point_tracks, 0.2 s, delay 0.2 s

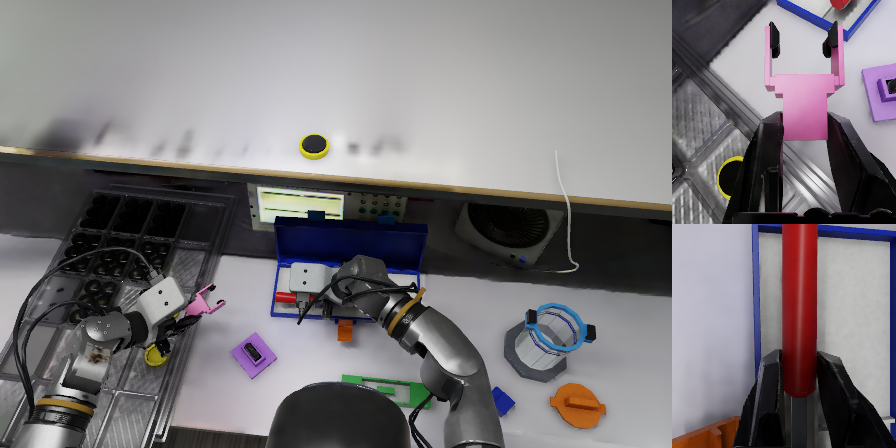R -31 138 856, -43 36 83, 8 -90 43, 18. L -239 145 776, 50 -6 87, 59 76 -28, 22. Camera 820, 1 -58 -82
0: (348.8, 283.0, 0.757)
1: (317.9, 309.8, 0.848)
2: (319.9, 289.6, 0.864)
10: (127.4, 330.6, 0.672)
11: (197.8, 322.2, 0.770)
12: (185.2, 301.8, 0.782)

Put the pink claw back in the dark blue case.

0: (347.8, 286.8, 0.766)
1: (318.4, 308.3, 0.861)
2: (319.4, 297.7, 0.870)
10: (127.3, 330.5, 0.672)
11: (194.4, 316.7, 0.773)
12: (188.4, 306.9, 0.779)
